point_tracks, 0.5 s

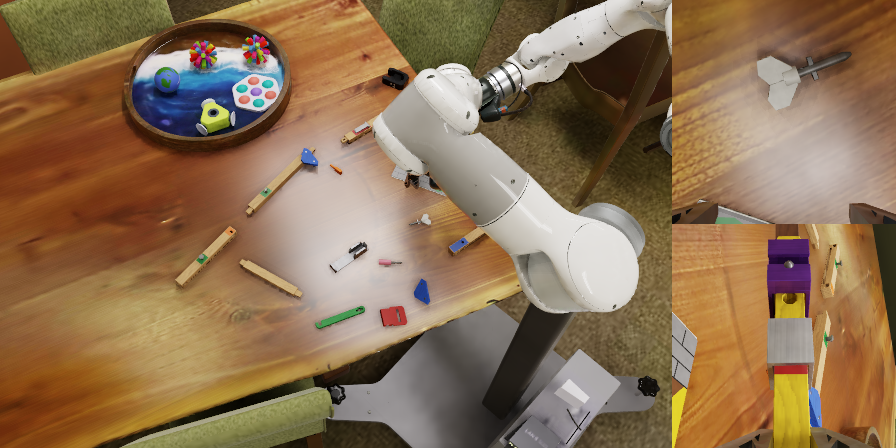R 221 -224 1416, -85 53 4, -36 -52 -77, 12. L 204 -86 1343, 1 49 87, -100 -7 5, 46. Camera 1204, 0 -51 -86
0: (476.5, 98.8, 1.411)
1: (433.6, 131.3, 1.429)
2: (430.2, 122.5, 1.404)
10: (436.8, 151.9, 1.239)
11: (414.3, 183.5, 1.345)
12: (444.4, 185.6, 1.341)

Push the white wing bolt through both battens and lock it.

0: (476.5, 98.8, 1.411)
1: (432.9, 129.6, 1.424)
2: (430.8, 124.0, 1.409)
10: (441.6, 157.5, 1.243)
11: (417.7, 185.4, 1.352)
12: (446.3, 195.5, 1.340)
